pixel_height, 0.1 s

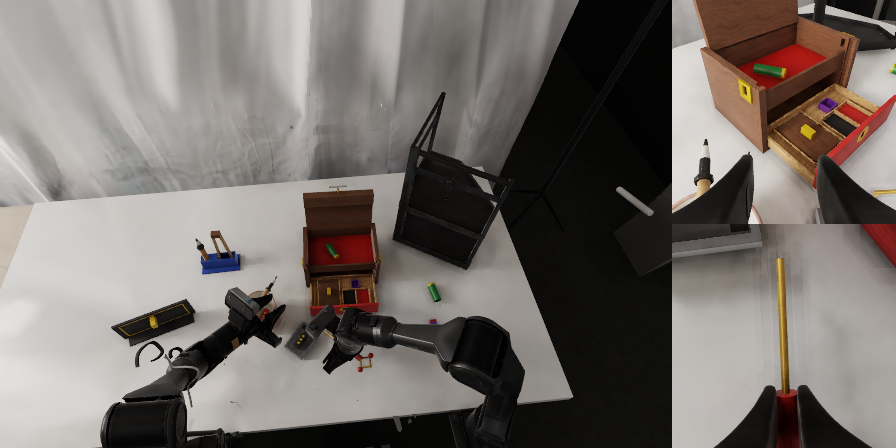R 15 1009 323, -3 99 12, 64 -7 76, 13. L -158 908 395, 60 38 71, 76 -1 -64, 38. Camera 1057, -1 82 57, 100 1 0

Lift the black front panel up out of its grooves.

R346351046494476498487 L274305150500500500501
